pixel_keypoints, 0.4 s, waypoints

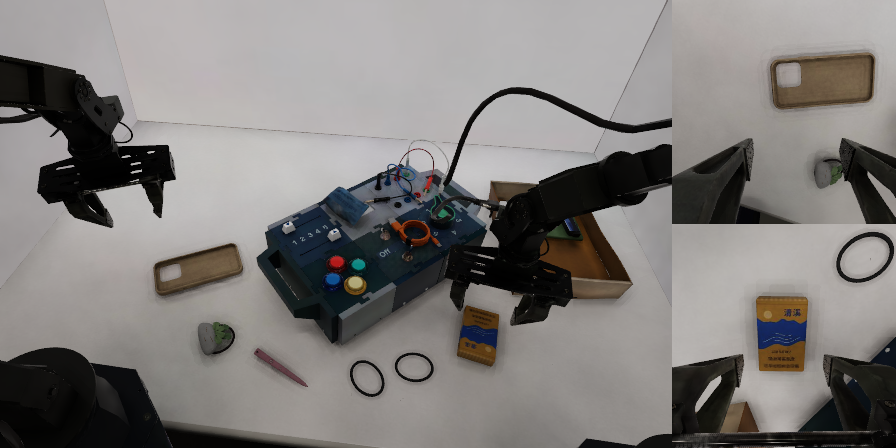R 219 127 596, 0 69 73, -95 -23 22, 69. L -284 -13 575, -4 57 82, 97 -19 18, 59. Camera 586, 0 -69 -72

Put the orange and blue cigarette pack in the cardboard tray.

R675557500685648497618621499 L170383529248463528191486516
